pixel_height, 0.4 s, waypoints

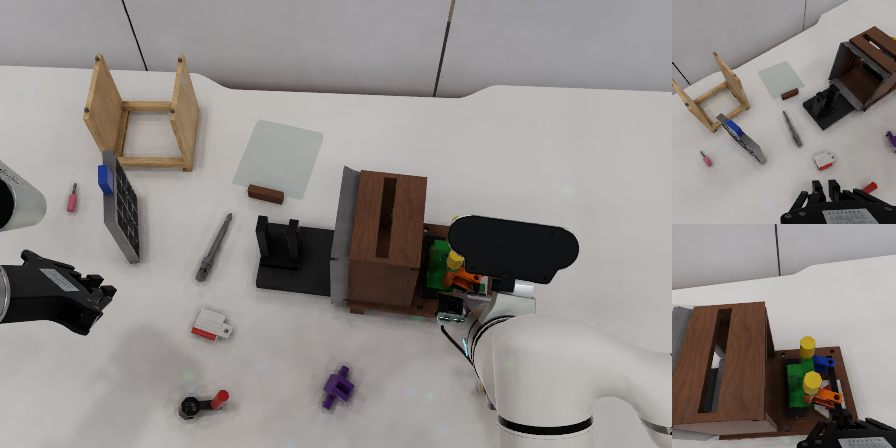R 148 711 274, 8 85 52, 99 -1 -14, 6. L -215 598 240, 29 88 38, 79 0 -62, 11. Camera 776, 0 89 46, 100 0 0

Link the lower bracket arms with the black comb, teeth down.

R473303058500500500494 L097290178500500500501
